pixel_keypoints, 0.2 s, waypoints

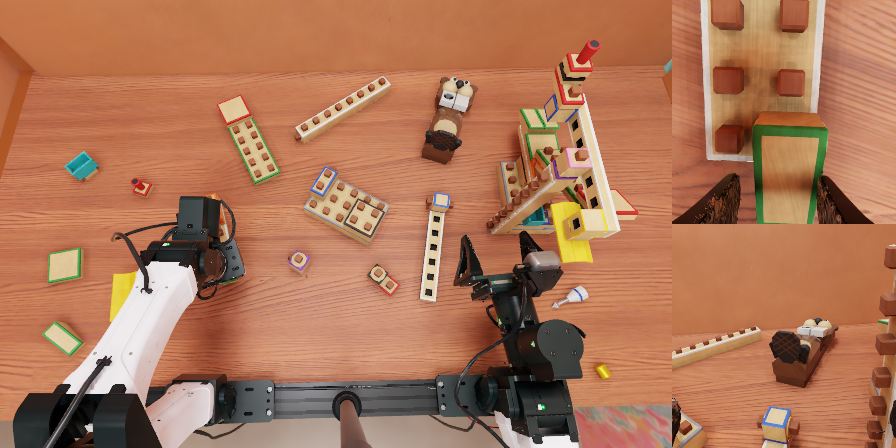R 262 29 635, -11 -92 38, 99 -6 13, 96. L -224 84 762, -8 13 99, 94 -31 12, 40. Camera 796, 0 -34 -94

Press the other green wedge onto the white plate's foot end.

R679636500625530500691522500 L352550451397543463343562456
